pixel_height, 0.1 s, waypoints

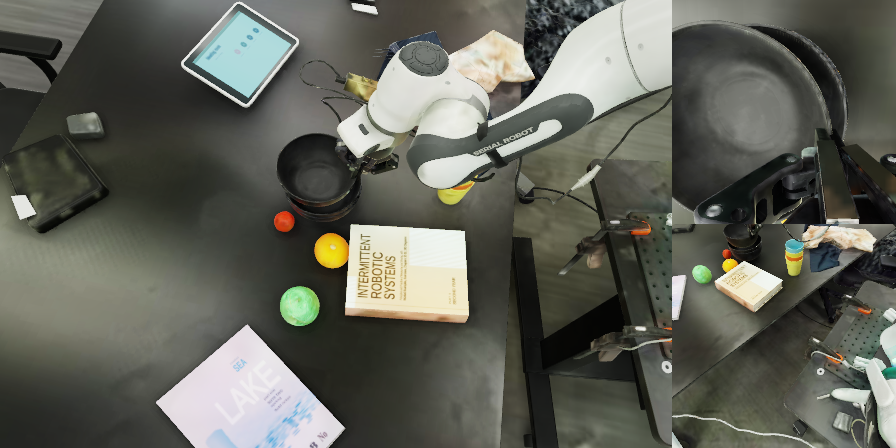R 43 848 535, -24 97 4, 96 25 -16, 4. Camera 976, 0 90 44, 100 0 0

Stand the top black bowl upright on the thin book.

R363165162499501496496
